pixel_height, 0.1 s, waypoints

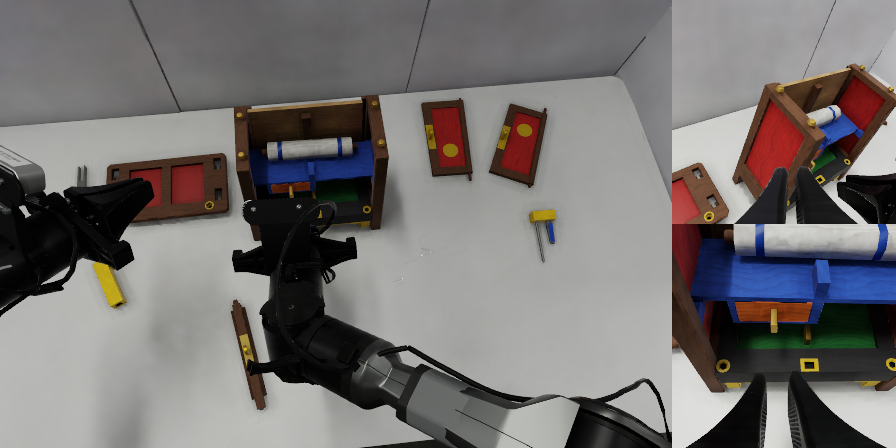R -51 614 243, -8 65 76, 99 0 11, 11. L -205 477 227, 58 40 71, 82 -27 -51, 4. Camera 760, 0 93 37, 100 -1 0

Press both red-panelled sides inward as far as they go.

R304232162501500499499 L149177264491496498496
